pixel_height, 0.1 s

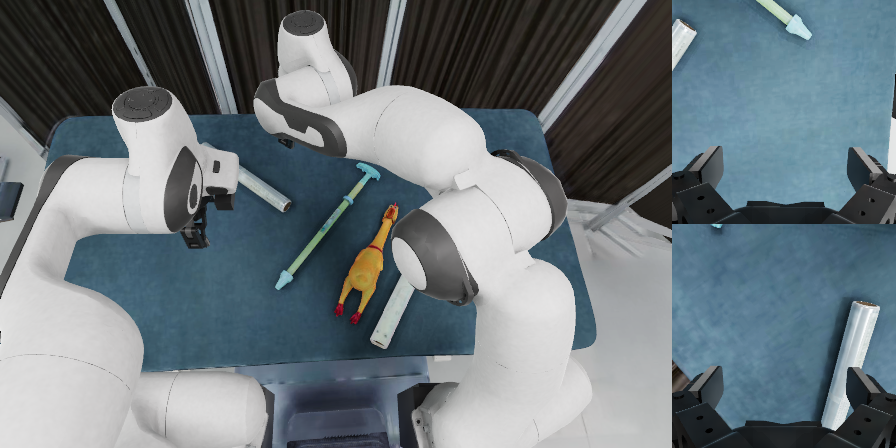R -67 850 640, -7 99 8, -48 3 -88, 85. L -227 754 357, -1 100 0, 2 0 -100, 85. Camera 1057, 2 91 42, 100 -2 0

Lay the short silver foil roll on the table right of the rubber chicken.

R264143132499513504500
